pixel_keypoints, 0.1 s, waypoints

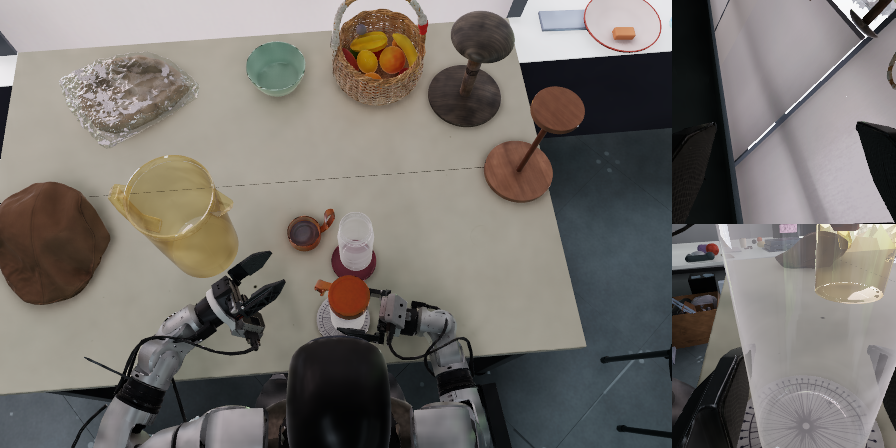R 18 162 1015, -98 -15 9, 18 -91 37, 64. L -101 72 857, 82 -58 -2, -31 -47 82, 81. Camera 1077, -1 -36 -93

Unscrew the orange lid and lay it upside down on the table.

R574647500508646506512612491 L385617522447537497459620521
